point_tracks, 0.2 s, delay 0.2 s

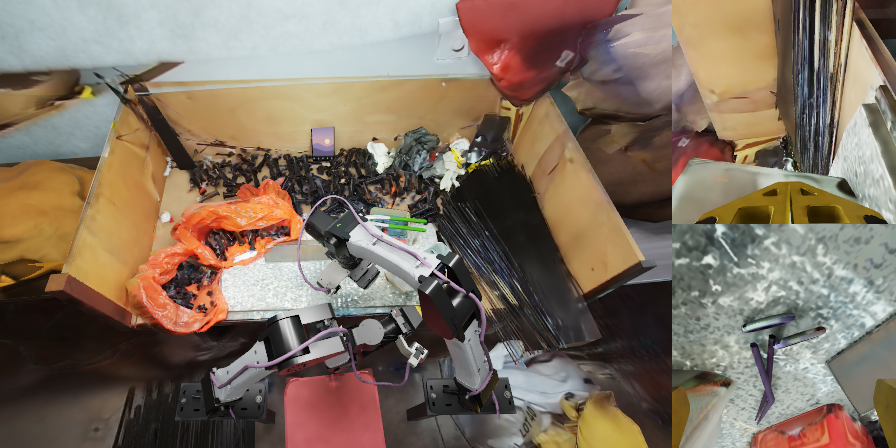R 47 116 964, 16 38 91, -72 -59 37, 83. L 216 225 923, 89 -36 29, -6 53 85, 0. Camera 972, 0 -51 -86
0: (348.0, 254.0, 0.855)
1: (368.6, 280.6, 0.945)
2: (339.6, 256.0, 0.983)
10: (381.2, 334.2, 0.888)
11: (420.7, 314.3, 0.931)
12: (422.8, 311.8, 0.914)

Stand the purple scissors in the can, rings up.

0: (349.8, 260.0, 0.899)
1: (369.0, 284.9, 0.990)
2: (341.1, 260.8, 1.028)
